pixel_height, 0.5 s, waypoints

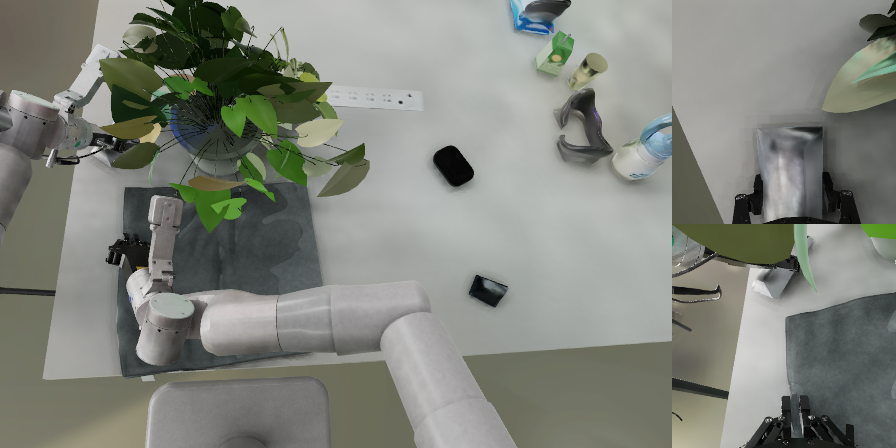R -215 819 275, -41 59 69, 88 46 13, 8. L -278 840 492, 19 85 48, 92 1 -38, 56. Camera 860, 17 91 37, 98 -19 0

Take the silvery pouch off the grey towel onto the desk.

R131243038498500500492 L117139020500501499460
